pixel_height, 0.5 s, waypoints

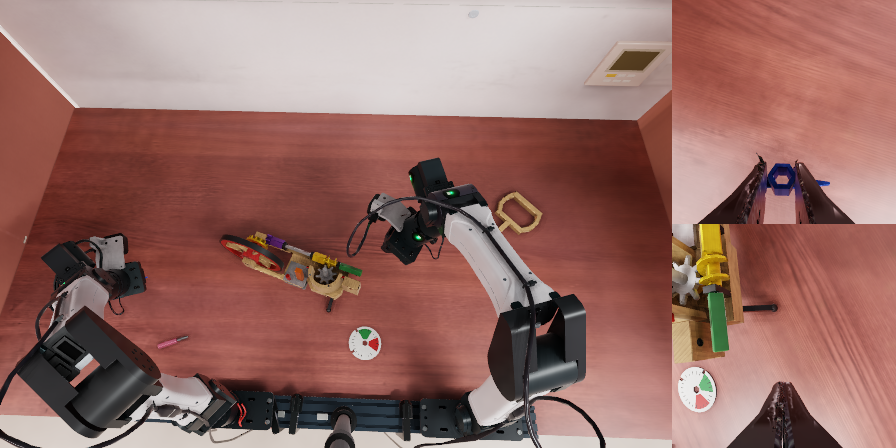R 101 803 275, -45 89 -1, 50 26 83, 0. L -466 884 234, -13 91 38, 97 3 25, 15. Camera 934, -1 93 38, 100 1 0

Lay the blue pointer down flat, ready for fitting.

R387247131500500500500 L119289045547504506485
